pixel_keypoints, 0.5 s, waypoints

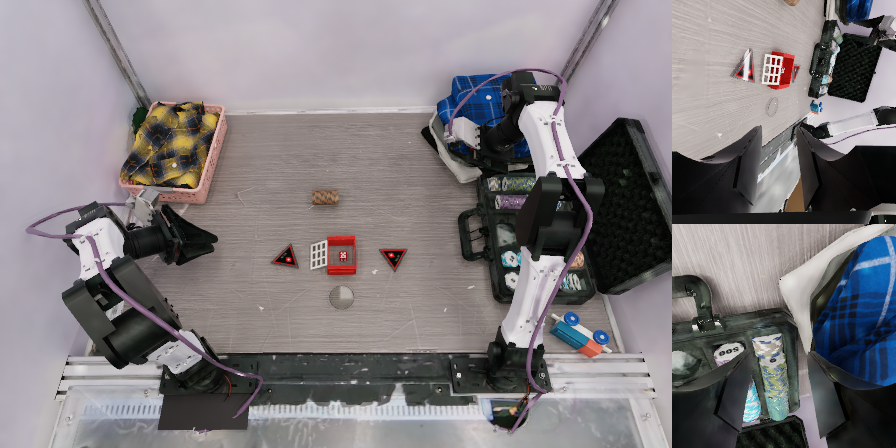R 359 -145 1029, -25 30 92, 9 -94 33, 48. L -269 35 905, 72 -23 65, 42 -61 -68, 33. Camera 955, -2 -50 -87

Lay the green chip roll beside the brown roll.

R713375506687434504683401506 L316549500375513498370537502
